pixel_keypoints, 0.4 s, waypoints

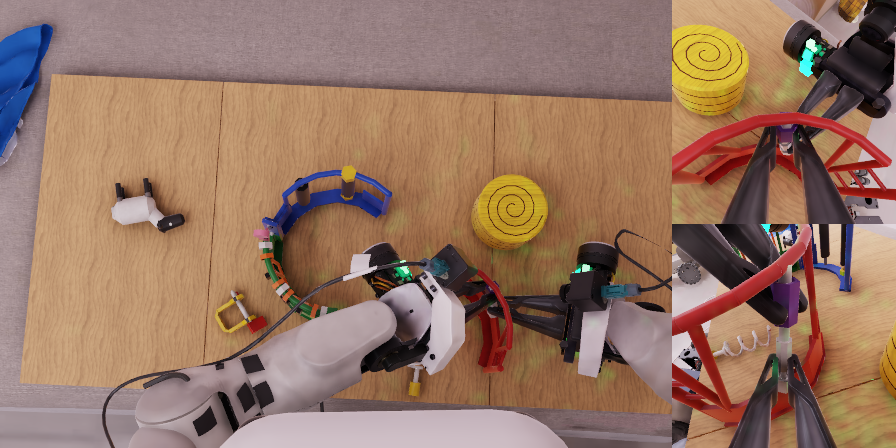R 170 83 981, -96 -15 24, 25 -88 41, 8. L 151 67 948, 81 -22 54, 51 73 -45, 12. Camera 1058, 0 -18 -98

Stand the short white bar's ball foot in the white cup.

R782652500662633502666607499 L555644507655615508644591502
